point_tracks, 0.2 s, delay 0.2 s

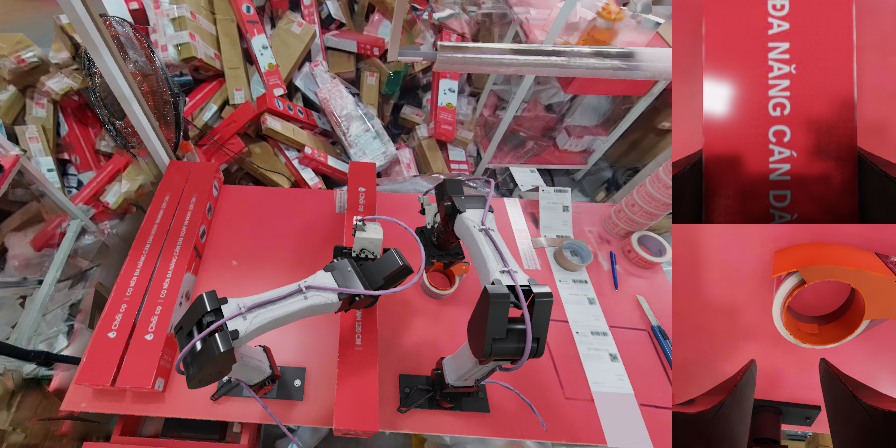R 256 109 879, -3 44 90, 99 -13 10, 47. L 56 117 828, 3 -25 97, 100 7 -1, 79. Camera 913, 1 -55 -83
0: (450.9, 249.1, 0.771)
1: (422.8, 268.2, 0.876)
2: (447.6, 264.5, 0.883)
10: (360.9, 294.4, 0.712)
11: (379.2, 273.6, 0.828)
12: (338.7, 270.5, 0.829)

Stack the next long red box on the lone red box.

0: (451.0, 249.2, 0.771)
1: (423.0, 268.2, 0.876)
2: (447.5, 264.5, 0.883)
10: (359.2, 295.8, 0.719)
11: (374.3, 267.3, 0.830)
12: (339.3, 267.4, 0.831)
